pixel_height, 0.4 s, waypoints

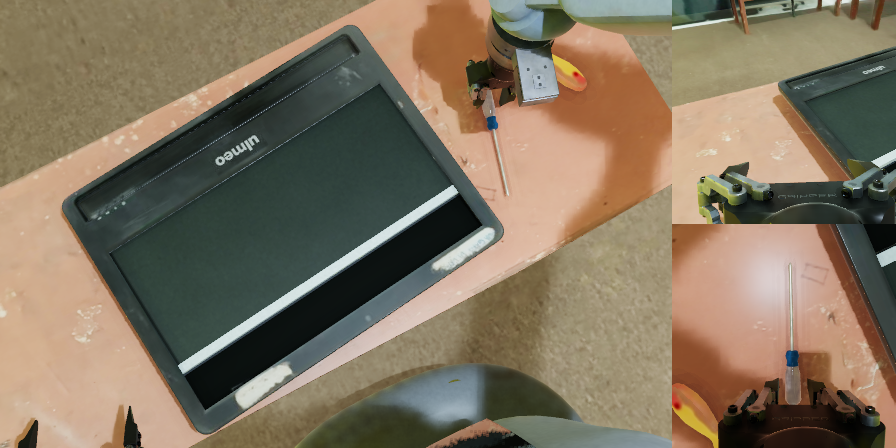R 210 1075 416, 1 100 -1, -99 1 -14, 31. L -284 965 3, -12 62 78, 99 1 15, 103. Camera 1095, 0 97 22, 100 0 0

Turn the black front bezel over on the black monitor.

R501092077491537506501 L133311122469539514500
